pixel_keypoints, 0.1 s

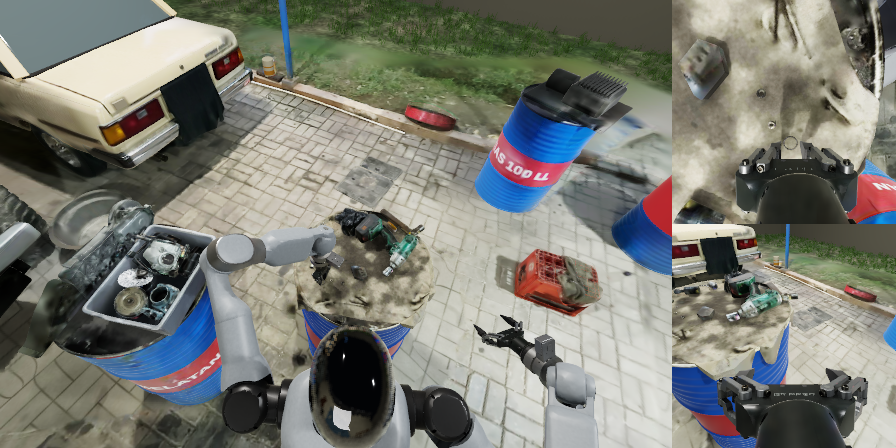R 510 323 1043, -24 -27 93, 95 -25 18, 102. L -57 240 1286, -1 61 79, -54 66 -52, 28. Camera 1173, 1 -62 -79

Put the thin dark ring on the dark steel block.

L486564500484590503489581498
